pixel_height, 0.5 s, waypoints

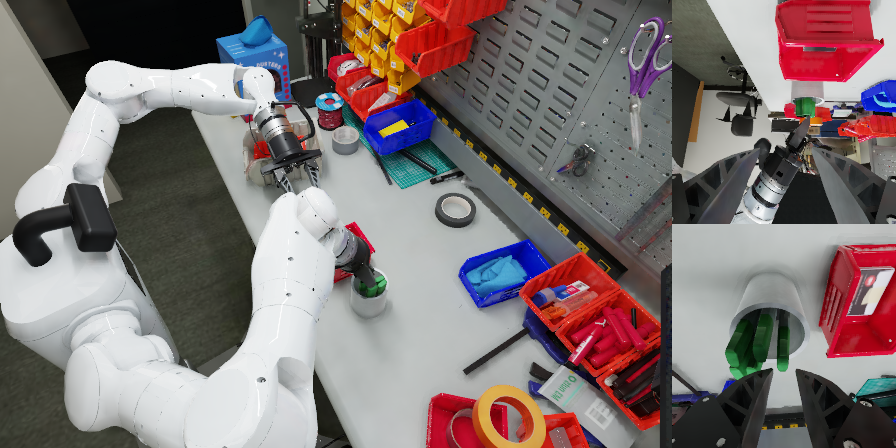R 59 761 487, 42 86 27, -43 -7 90, 19. L -74 693 638, 39 40 -83, 90 3 44, 45. Camera 902, -1 78 63, 100 1 0

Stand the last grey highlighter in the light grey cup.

R367256195500500501503 L308196208500500501501
